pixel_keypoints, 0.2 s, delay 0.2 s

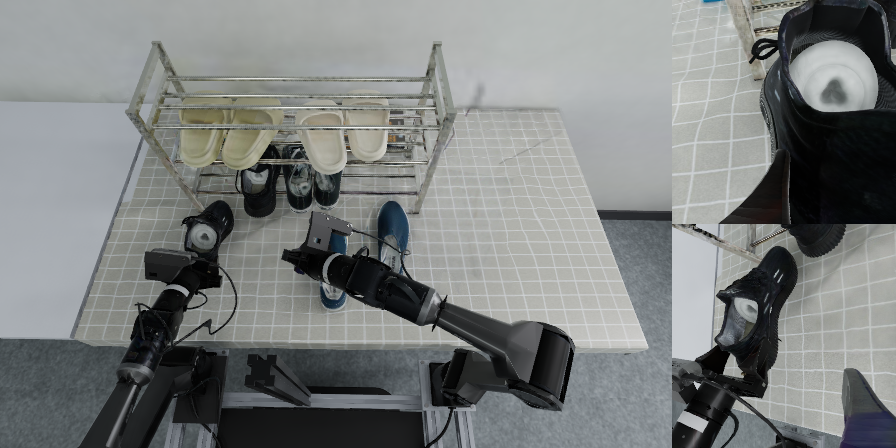R -70 65 724, -55 -9 83, 79 27 55, 23. L -324 83 851, 0 -47 88, 99 14 7, 74. Camera 930, 0 -48 -88

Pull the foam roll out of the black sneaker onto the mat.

R491565495451546497467553493 L331636434362584446339567430
